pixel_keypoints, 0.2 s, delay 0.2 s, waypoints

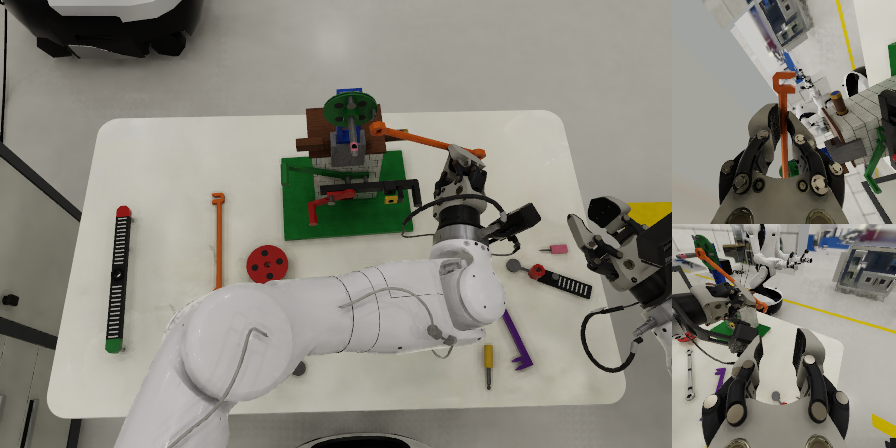R 352 -15 698, -54 -76 36, 84 -50 21, 39. L 189 -107 763, 12 -85 51, -51 38 77, 9. Camera 897, 0 -39 -92

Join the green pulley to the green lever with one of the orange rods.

R813586499731501498764468499 L618492506616398499625388508
